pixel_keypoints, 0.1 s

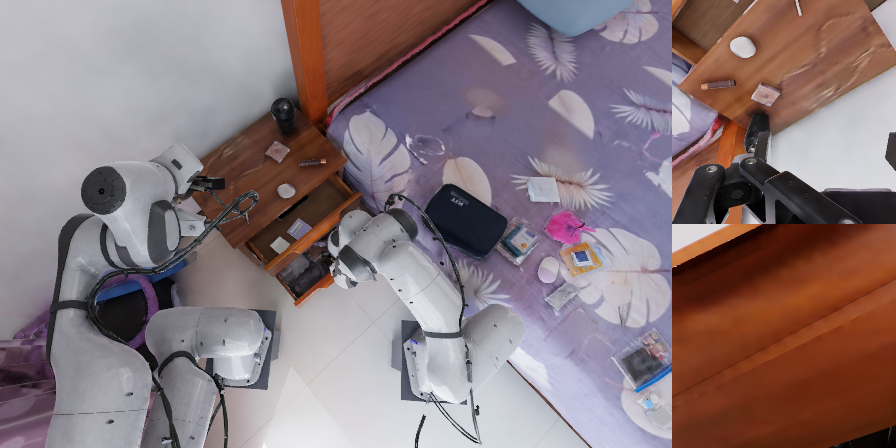R 5 135 1511, -4 25 97, -96 25 -10, 76. L -331 -104 832, 3 -16 99, -100 -5 2, 89. Camera 1163, 1 -31 -95

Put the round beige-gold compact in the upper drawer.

R503535463508540464496545467
